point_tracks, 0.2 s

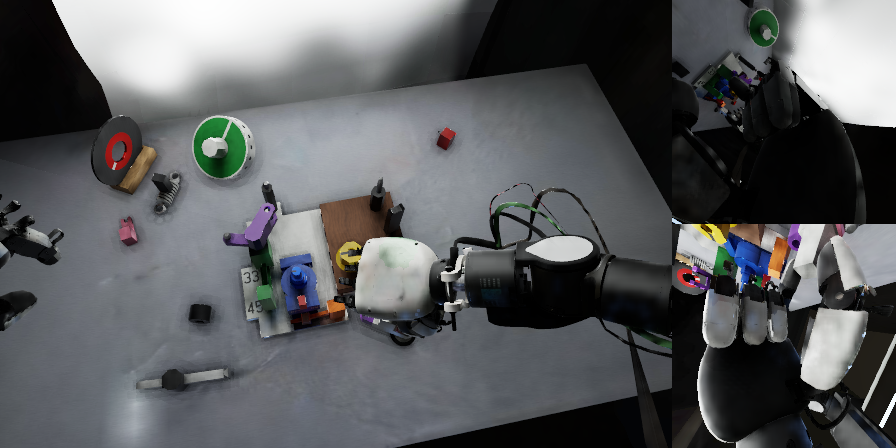R 71 125 580, -19 81 55, 94 32 -15, 20, tips 43 96 68, 46 50 73, 27 74 4, 40 74 -9, 51 73 -27. L -331 59 479, 58 41 70, 48 -87 11, 34, tips 35 -103 70, 35 -43 72, 12 -75 5, 24 -77 -10, 38 -77 -26. Camera 640, 0 -43 -90
0: (414.7, 247.6, 0.513)
1: (374.7, 312.0, 0.583)
2: (403.3, 322.6, 0.577)
3: (0.043, 0.096, 0.068)
4: (0.046, 0.050, 0.073)
5: (0.027, 0.074, 0.004)
6: (0.040, 0.074, -0.009)
7: (0.051, 0.073, -0.027)
10: (-102.7, 234.3, 0.394)
11: (51.1, 255.3, 0.482)
12: (23.8, 298.7, 0.475)
13: (0.035, -0.103, 0.070)
14: (0.035, -0.043, 0.072)
15: (0.012, -0.075, 0.005)
16: (0.024, -0.077, -0.010)
17: (0.038, -0.077, -0.026)

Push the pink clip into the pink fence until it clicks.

0: (414.8, 247.6, 0.513)
1: (381.9, 314.7, 0.581)
2: (396.1, 319.9, 0.578)
3: (0.044, 0.096, 0.068)
10: (-68.9, 228.7, 0.407)
11: (72.0, 247.3, 0.504)
12: (40.6, 291.1, 0.498)
14: (0.035, -0.044, 0.071)
